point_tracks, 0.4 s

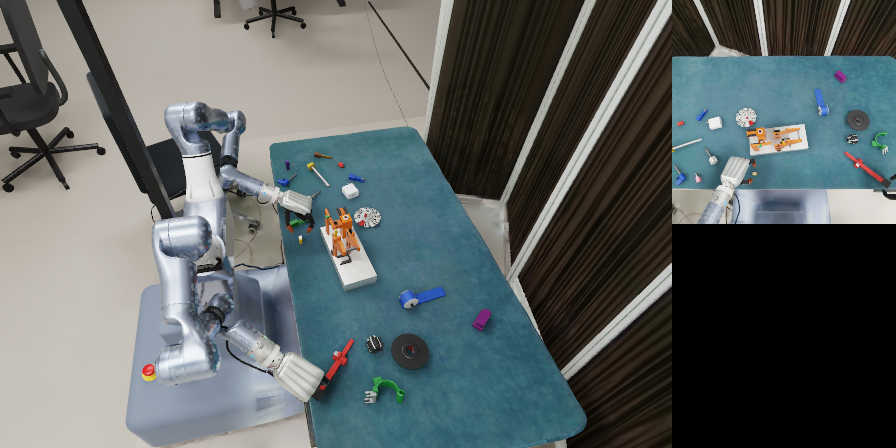R -64 395 1047, 29 17 94, 87 37 -34, 48, tips -24 92 115, -39 131 134, -34 78 77, -48 82 64, -65 80 58. L -127 23 1429, 2 94 34, 100 -2 0, 46, tips -4 94 122, 12 129 148, 13 82 71, 32 78 72, 49 80 66. Camera 1142, -1 -67 -75
0: (293.0, 386.7, 0.935)
1: (300.1, 370.7, 1.059)
2: (322.5, 383.9, 1.036)
3: (-0.024, 0.092, 0.115)
4: (-0.039, 0.131, 0.134)
5: (-0.034, 0.078, 0.077)
6: (-0.048, 0.082, 0.064)
7: (-0.065, 0.080, 0.058)
10: (298.3, 197.7, 1.388)
11: (309.3, 230.3, 1.429)
12: (290.6, 230.6, 1.429)
13: (-0.004, 0.094, 0.122)
14: (0.012, 0.129, 0.148)
15: (0.013, 0.082, 0.071)
16: (0.032, 0.078, 0.072)
17: (0.049, 0.080, 0.066)

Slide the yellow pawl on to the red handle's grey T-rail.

0: (293.0, 386.8, 0.934)
1: (300.6, 371.0, 1.058)
2: (322.1, 383.7, 1.036)
3: (-0.024, 0.091, 0.115)
10: (298.8, 200.4, 1.394)
11: (309.4, 232.9, 1.435)
12: (291.4, 233.2, 1.435)
